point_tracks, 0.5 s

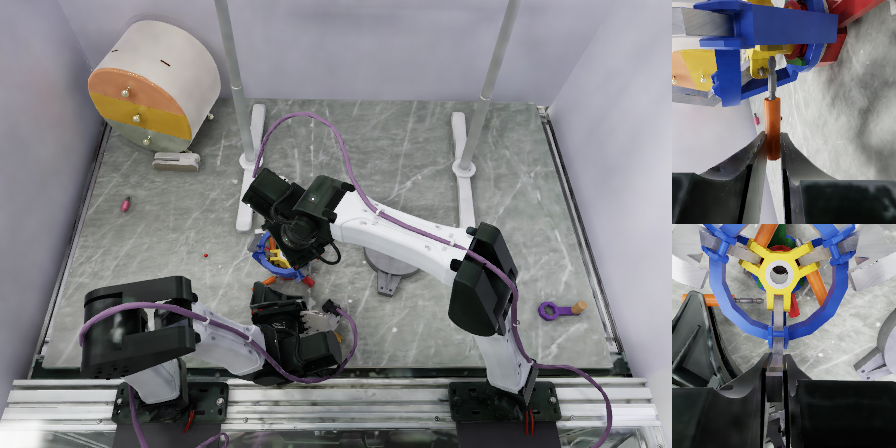R -69 65 912, -24 21 95, 80 -51 32, 9. L -142 128 953, -9 -67 74, 14 73 67, 11. Camera 954, 4 -51 -86
0: (311.7, 248.3, 0.799)
1: (292.7, 263.0, 0.908)
2: (305.5, 254.8, 0.917)
10: (261.9, 342.0, 0.865)
11: (265.1, 294.9, 0.964)
12: (261.2, 284.6, 0.943)

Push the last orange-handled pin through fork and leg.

0: (312.7, 248.2, 0.796)
1: (295.7, 261.7, 0.907)
2: (304.6, 256.0, 0.913)
10: (263.4, 340.4, 0.866)
11: (265.7, 291.7, 0.961)
12: (263.3, 285.1, 0.948)
